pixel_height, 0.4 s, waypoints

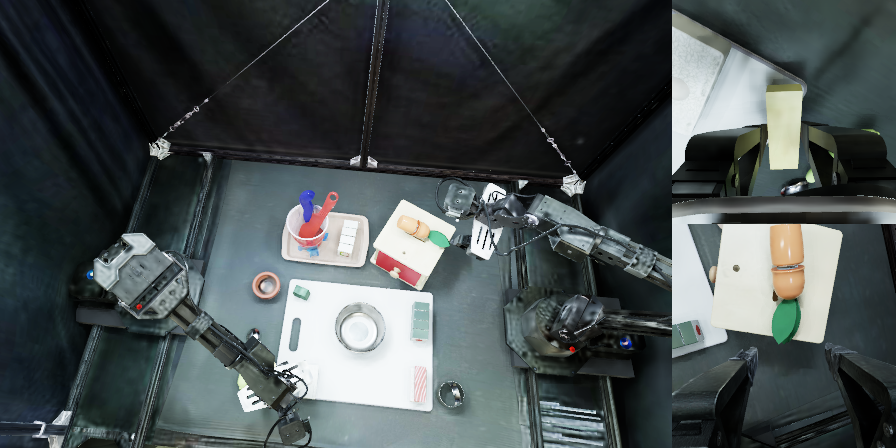R 276 841 400, -35 90 26, 35 -14 93, 52. L -124 1030 119, -13 97 20, -90 -3 -43, 23. Camera 1056, 1 90 44, 100 -1 0

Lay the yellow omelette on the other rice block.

R458230216500500501501 L286378066496536497488
